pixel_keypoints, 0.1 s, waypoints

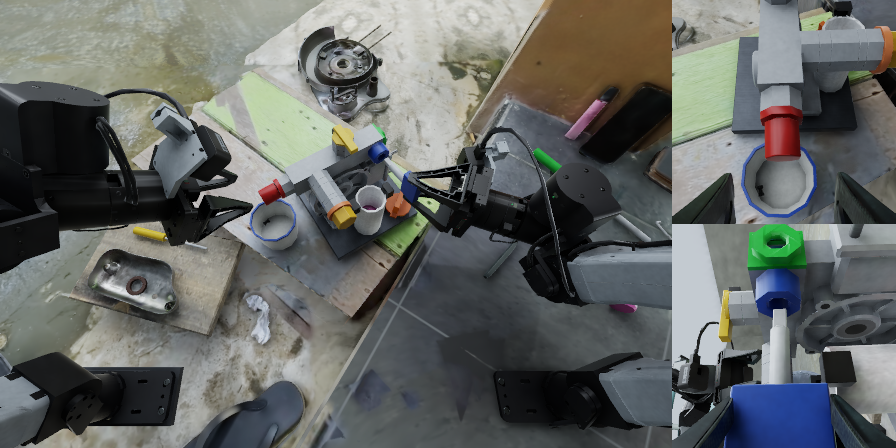R 117 -54 463, -93 -32 19, 4 42 91, 45. L -136 -42 419, 67 -11 73, 50 80 -34, 50. Camera 692, 0 -39 -92

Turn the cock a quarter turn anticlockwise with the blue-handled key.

R658486497577440546575450457 L326458572426478563407427556
